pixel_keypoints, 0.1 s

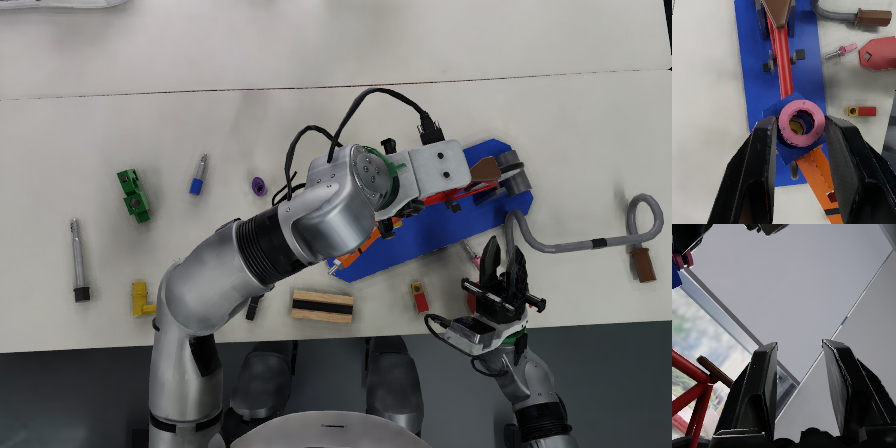R 198 30 662, -14 -82 -56, 63 36 -69, 23. L 90 -35 653, 48 4 87, 24 95 -17, 23. Camera 862, -1 -15 -99

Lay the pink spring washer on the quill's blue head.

R664648500650527502684551497 L532439496580465499576441493
